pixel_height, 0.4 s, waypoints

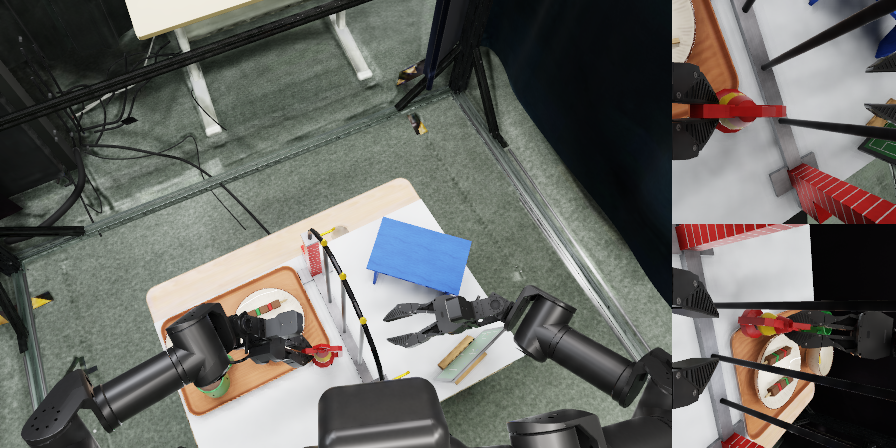R 101 1230 327, -86 51 -8, -15 -9 99, 40. L -96 1260 280, 50 87 4, 8 -1 -100, 12. Camera 1359, -2 90 44, 100 2 0

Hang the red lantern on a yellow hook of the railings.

R383334118493506500501 L307353100500500500488
